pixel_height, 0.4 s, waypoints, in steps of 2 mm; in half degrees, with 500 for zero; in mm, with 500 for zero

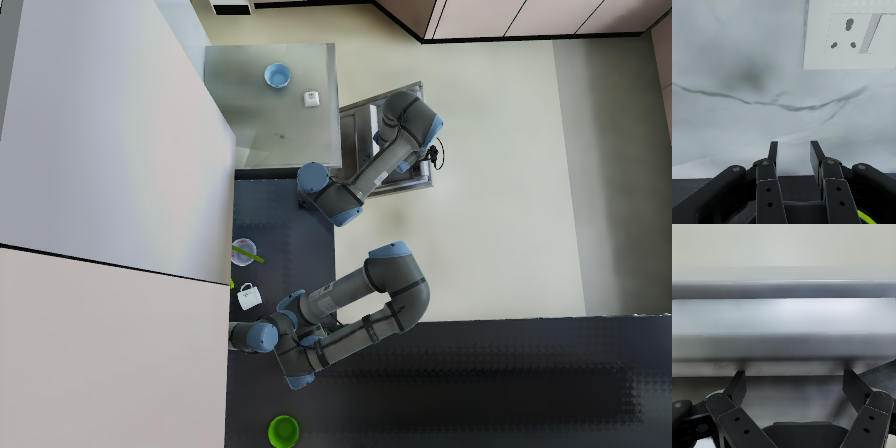R 409 1975 710, 8 100 0, 5 0 -100, 88. L -449 1257 -90, -85 52 1, 0 -2 100, 32. Camera 2418, 0 98 20, 100 0 0

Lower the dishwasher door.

R415167211501500502500 L190332580500500500501
